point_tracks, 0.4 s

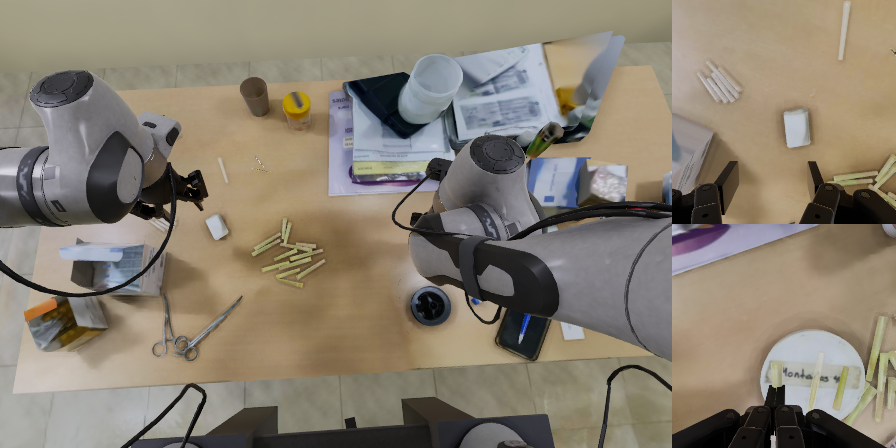R 213 29 813, 1 35 94, 97 23 -10, 3. L -304 -26 747, 3 37 93, 91 -39 13, 60. Camera 839, 0 -31 -95
0: (448.3, 217.3, 0.701)
1: (428.3, 236.1, 0.815)
2: (438.7, 238.6, 0.812)
10: (156.0, 182.8, 0.636)
11: (203.5, 203.5, 0.752)
12: (164.9, 218.8, 0.742)

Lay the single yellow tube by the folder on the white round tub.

0: (451.6, 224.4, 0.713)
1: (431.3, 239.4, 0.828)
2: (440.0, 242.8, 0.826)
10: (175.8, 175.0, 0.708)
11: (219.1, 199.3, 0.818)
12: (185.2, 216.1, 0.806)
